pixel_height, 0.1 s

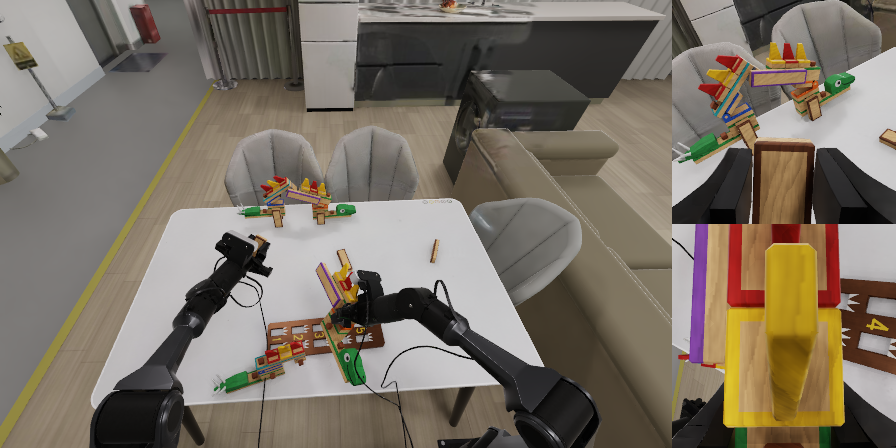R 21 698 345, -63 75 21, 77 57 28, 31. L -212 638 533, 28 28 92, 88 30 -37, 31. Camera 907, 0 72 69, 100 0 0

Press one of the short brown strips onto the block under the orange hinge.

R344318209500500500469 L267250271499516493469
